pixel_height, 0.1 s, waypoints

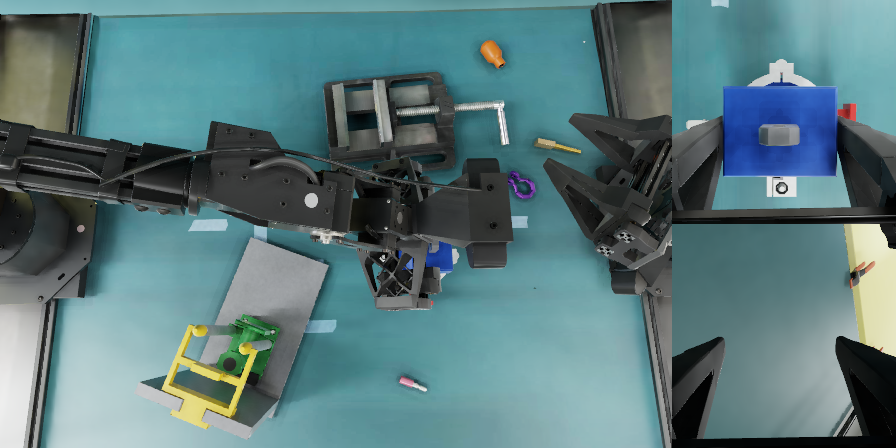R 218 416 174, -81 9 57, -58 -22 -79, 61. L 98 522 94, 51 86 -1, 0 -1 -100, 58. Camera 673, -2 97 23, 100 2 0

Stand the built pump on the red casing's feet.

R570147257500501499501 L428247144500500502488
